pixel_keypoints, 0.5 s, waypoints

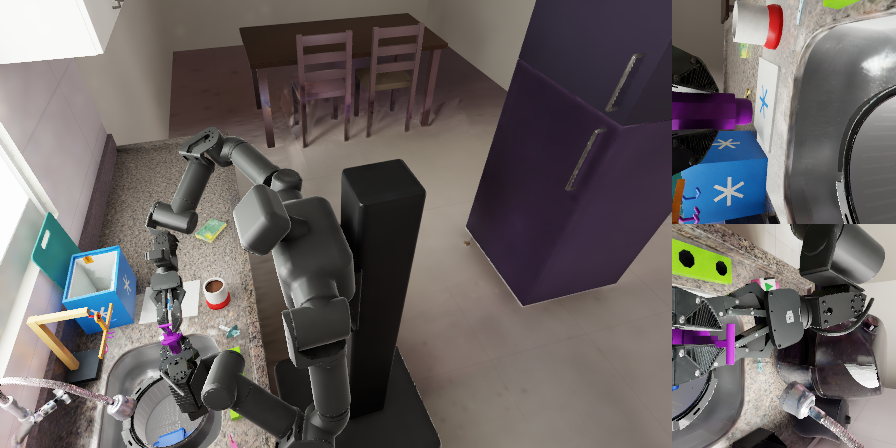R -457 288 1098, 22 91 -34, -97 16 -19, 14. L -454 340 1136, -46 -19 87, -86 35 -38, 33. Camera 1164, 0 -73 -69

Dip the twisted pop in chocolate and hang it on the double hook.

R345592503338657498331656505 L354703509338681505345675496
